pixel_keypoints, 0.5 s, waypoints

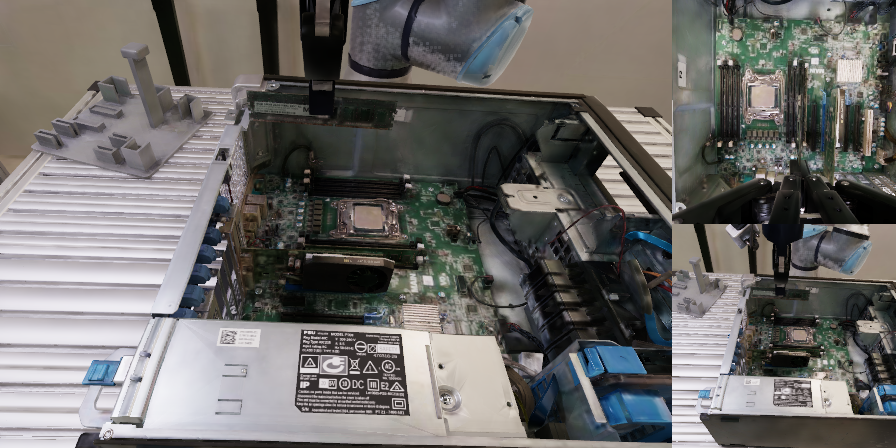R -12 -111 336, -5 70 72, -1 72 -70, 1. Camera 392, 5 -69 -72

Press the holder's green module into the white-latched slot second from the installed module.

R529330785518470711518486727
